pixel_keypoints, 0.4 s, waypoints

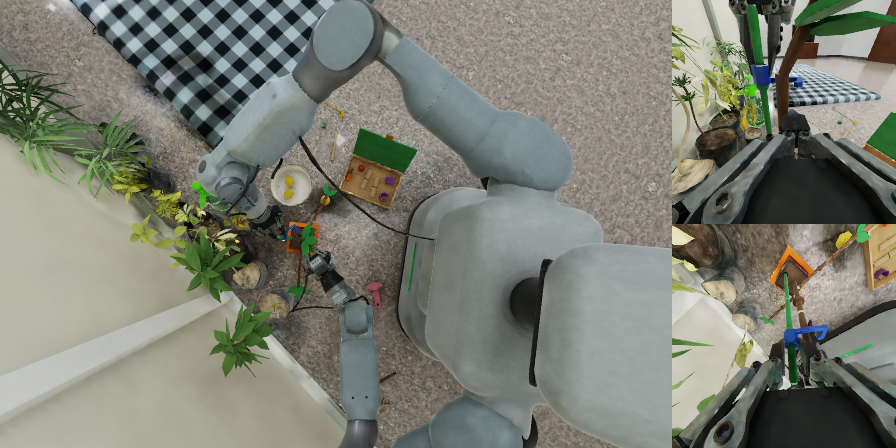R -156 34 893, 26 46 85, 85 -53 3, 20. L -112 33 947, -58 -78 22, 80 -59 2, 0. Camera 1251, -1 -6 -100

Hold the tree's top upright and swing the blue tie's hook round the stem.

R427487500441522500451513500 L485564499465514499460519499
